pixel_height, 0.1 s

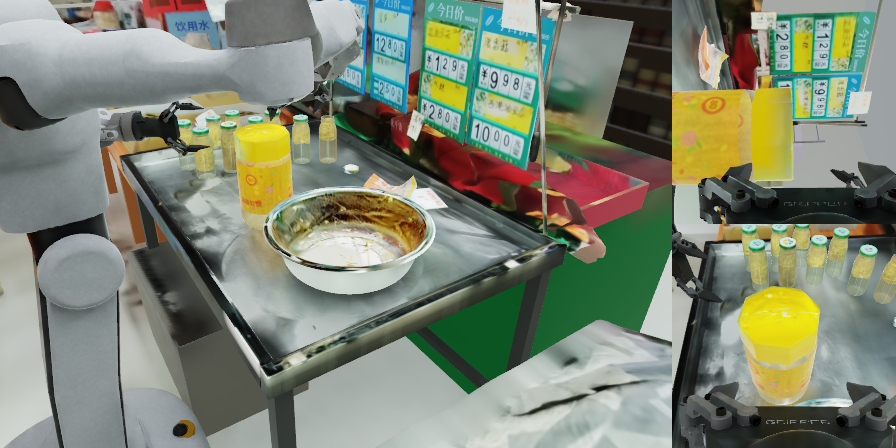R -100 353 1111, -31 72 61, 89 0 46, 102. L -334 434 1268, 100 -2 -7, -2 -100 -1, 101. Camera 702, 0 49 87, 100 0 0

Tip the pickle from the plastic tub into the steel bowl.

R304118350491499494501 L207128268500500500501
